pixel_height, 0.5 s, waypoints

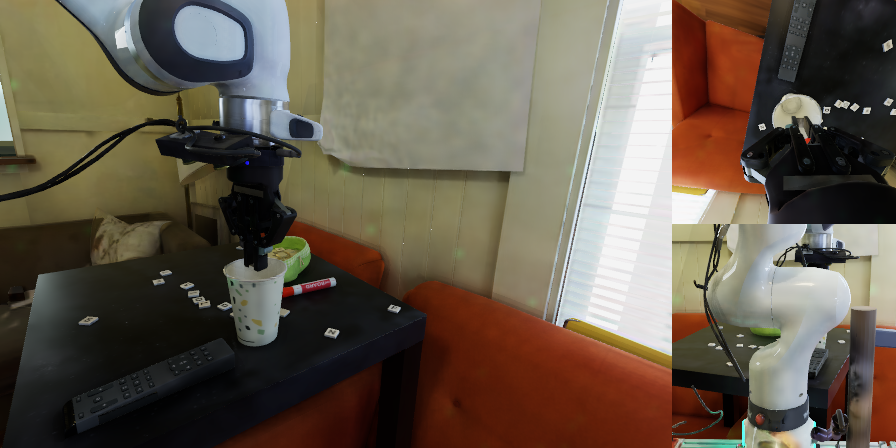R -109 180 459, -2 100 1, -81 -2 58, 17. Camera 301, 1 26 97, 100 -4 0

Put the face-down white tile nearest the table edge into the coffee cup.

R256284085498503498513
